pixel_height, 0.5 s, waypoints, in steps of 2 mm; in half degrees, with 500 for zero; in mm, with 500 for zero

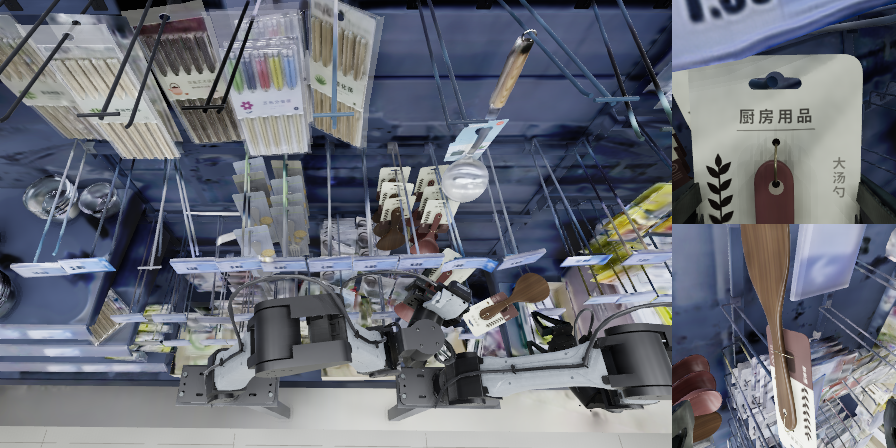R 469 931 231, -20 52 83, 12 85 -51, 94. L 219 739 297, 48 3 88, 86 20 -47, 70. Camera 1707, -1 87 49, 100 1 0

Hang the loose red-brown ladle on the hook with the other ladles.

R535331388500500500501 L447271483500498499495
